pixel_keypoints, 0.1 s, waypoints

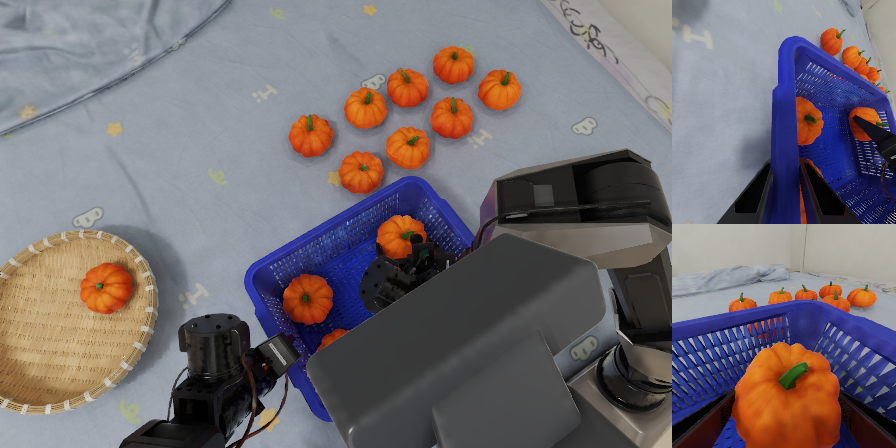R 111 35 723, -11 -45 88, 99 -12 6, 74. L -77 176 638, 32 -16 93, 72 -60 -35, 17. Camera 747, 0 -37 -93

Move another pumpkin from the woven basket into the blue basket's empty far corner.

R586598524551539524582532519 L405740500452674505443684496
